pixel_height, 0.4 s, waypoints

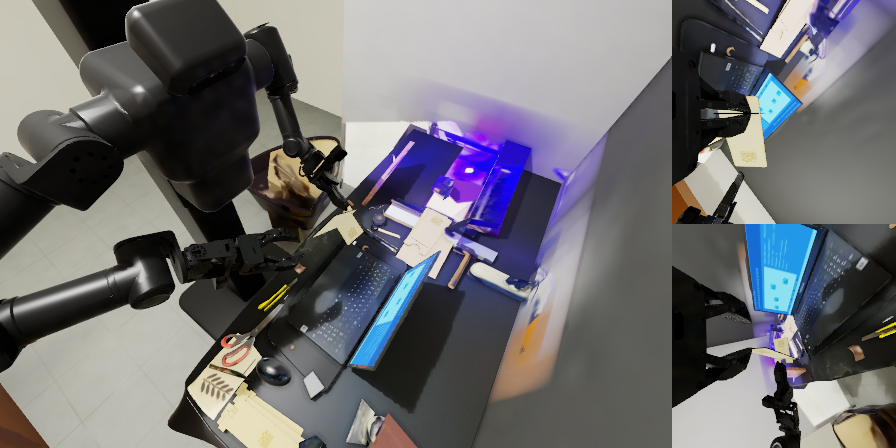R -92 622 419, 80 41 44, -40 -19 90, 49. L 35 716 634, 47 6 -88, -58 -73 -36, 3. Camera 930, 0 78 62, 100 -1 0

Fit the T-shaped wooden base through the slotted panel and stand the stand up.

R300248307499501500501 L338207187491481526497
